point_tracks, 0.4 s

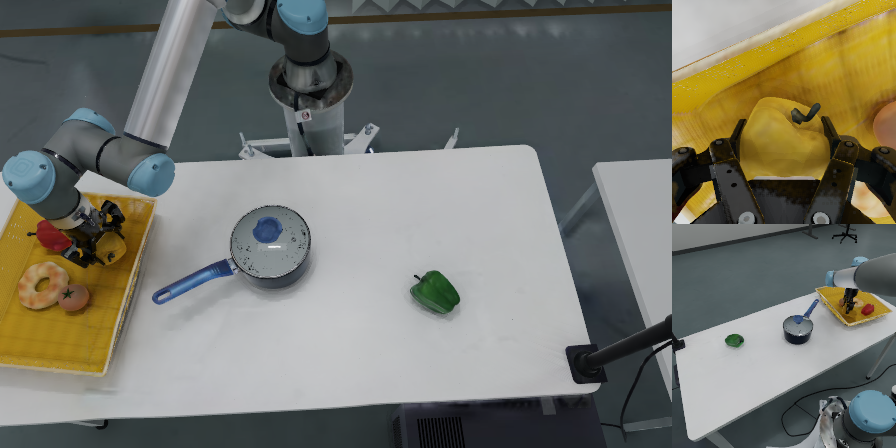R -495 54 1058, 2 45 89, -47 79 -39, 66. Camera 1022, -2 -45 -89
0: (83.2, 223.9, 0.950)
1: (122.7, 232.8, 1.074)
2: (96.8, 264.8, 1.041)

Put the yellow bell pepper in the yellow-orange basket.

0: (87.0, 226.7, 0.963)
1: (120.0, 242.2, 1.080)
2: (106.2, 259.4, 1.062)
